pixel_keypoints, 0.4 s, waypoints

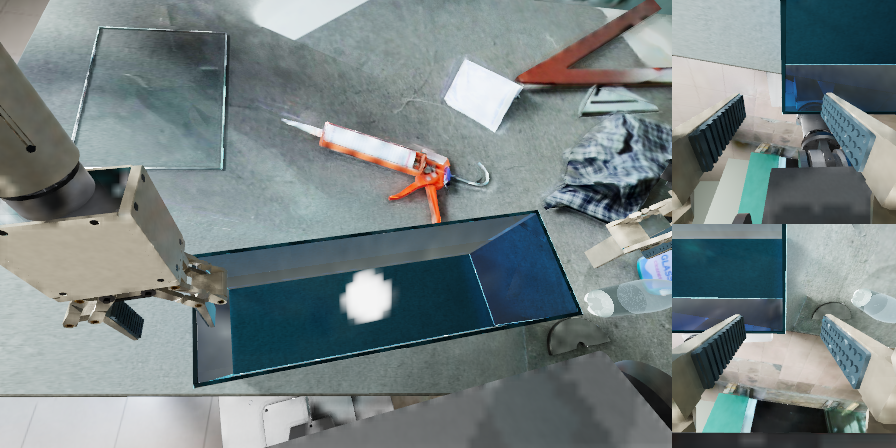R 328 33 367, -8 50 86, 98 -12 16, 62. L -161 97 318, -5 62 78, 98 -12 15, 62. Base. Head -14 69. Camera 631, 9 -37 -92

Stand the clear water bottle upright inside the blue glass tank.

R884452499754551501813536499 L279549497383635501293655499 B494508492 E500498
